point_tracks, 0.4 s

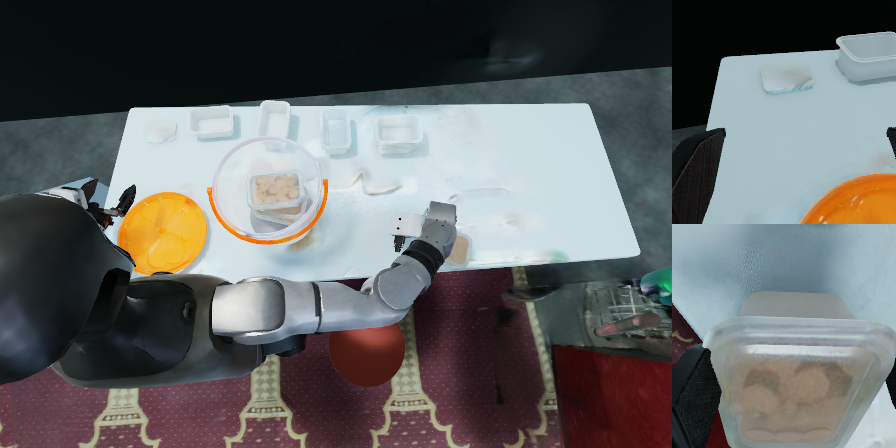R 212 41 746, 16 28 95, 23 -94 23, 71. L -477 -83 701, 16 -83 53, 99 15 -7, 82. Camera 764, 0 -27 -96
0: (435.7, 228.0, 0.633)
1: (425.7, 261.4, 0.736)
2: (432.4, 223.0, 0.757)
10: (80.6, 232.5, 0.637)
11: (135.3, 188.2, 0.697)
12: (90.3, 181.7, 0.704)

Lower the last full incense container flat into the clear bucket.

0: (437.1, 227.0, 0.620)
1: (428.7, 253.3, 0.727)
2: (431.9, 231.5, 0.740)
10: (80.5, 232.5, 0.637)
11: (135.3, 188.2, 0.697)
12: (90.2, 181.7, 0.704)
